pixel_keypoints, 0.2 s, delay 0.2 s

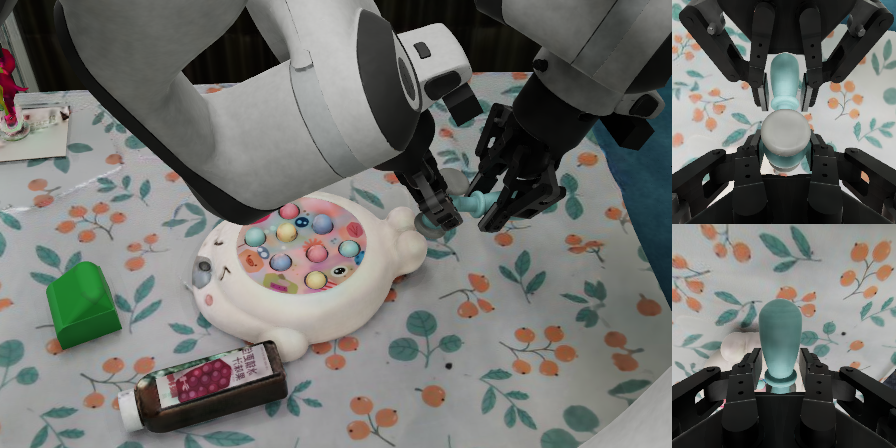R 159 -21 856, -40 69 61, 24 72 -65, 34. L 107 -24 835, 45 51 74, 26 71 -65, 36. Camera 746, 0 -67 -74

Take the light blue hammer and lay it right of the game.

R715340501639433511666512491 L557365501607477514600457487
